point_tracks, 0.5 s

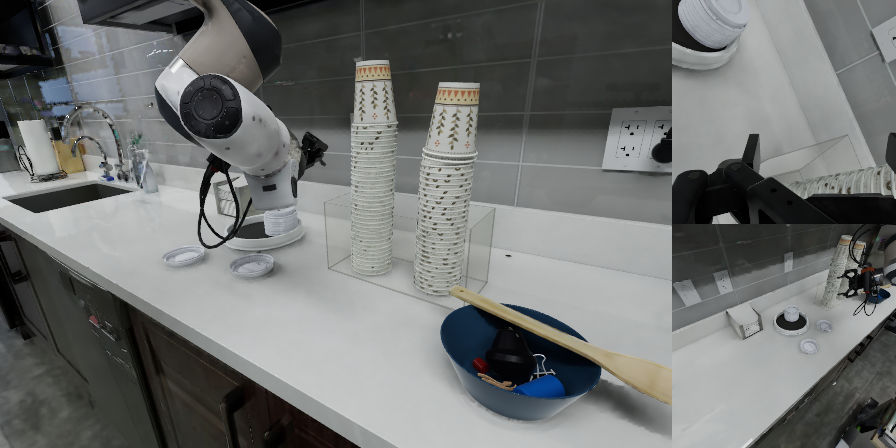R -61 -86 702, 21 12 97, 61 -79 -4, 88. Camera 358, -5 -94 -34
0: (284.8, 164.4, 0.586)
1: (289.8, 202.4, 0.704)
2: (322.2, 160.0, 0.700)

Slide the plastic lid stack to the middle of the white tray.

0: (283.8, 176.5, 0.657)
1: (275.3, 206.0, 0.774)
2: (315.6, 179.5, 0.777)
